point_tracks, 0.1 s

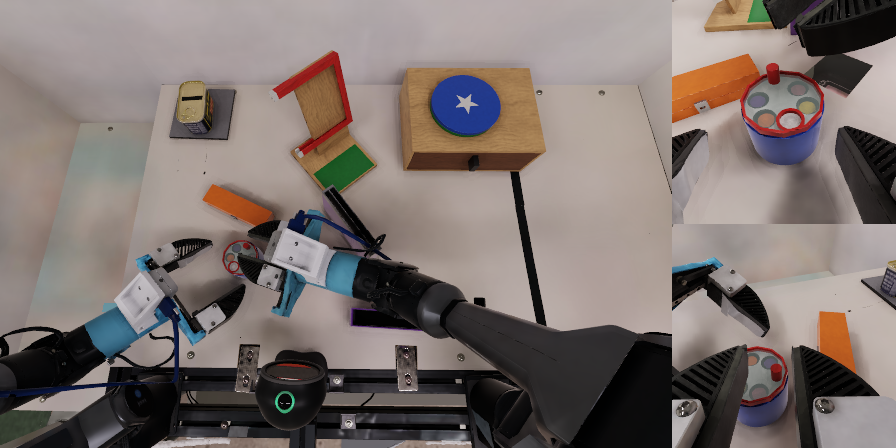R -138 38 500, -90 -18 40, 30 -92 26, 29. L -204 80 544, 66 -43 61, 64 75 -17, 89. Camera 585, -1 -28 -96
0: (315.6, 264.1, 0.451)
1: (246.2, 261.4, 0.493)
2: (257.5, 233.1, 0.506)
10: (152.4, 309.1, 0.470)
11: (239.8, 292.7, 0.535)
12: (204.4, 245.3, 0.553)

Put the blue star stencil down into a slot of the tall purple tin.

0: (315.5, 264.3, 0.451)
1: (246.0, 261.7, 0.493)
2: (257.6, 232.8, 0.506)
10: (145.8, 316.1, 0.459)
11: (235.6, 294.7, 0.523)
12: (196.9, 247.1, 0.537)
